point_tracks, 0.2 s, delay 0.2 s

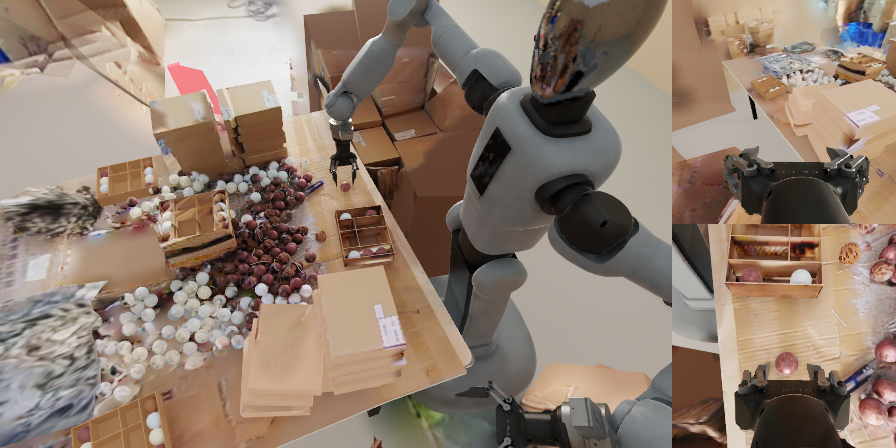R 32 -147 1503, 5 82 57, -99 13 -10, 58. L 211 360 736, -79 24 57, 21 -77 61, 102. Camera 1138, -1 -61 -80
0: (343.4, 153.8, 1.434)
1: (355.2, 182.6, 1.507)
2: (334.3, 185.2, 1.499)
10: (524.0, 427.8, 0.667)
11: (455.0, 390.2, 0.773)
12: (452.6, 462.7, 0.699)

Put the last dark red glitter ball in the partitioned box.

0: (343.8, 157.2, 1.442)
1: (352.0, 186.0, 1.513)
2: (338.8, 187.8, 1.508)
